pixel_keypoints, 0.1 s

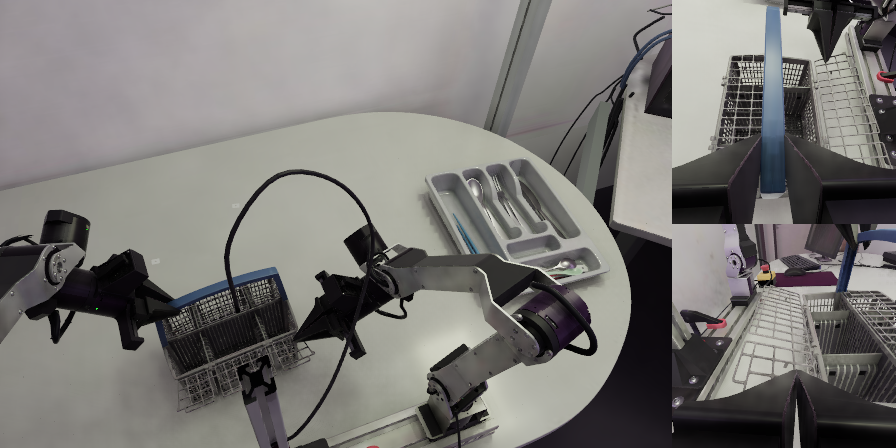R -60 190 807, -83 55 12, -37 -69 62, 0. L -260 133 765, 58 31 75, 42 68 -60, 17. Camera 867, 0 -66 -75

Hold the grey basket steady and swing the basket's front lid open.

R525619501467683502463668501 L266602500339633506336618493
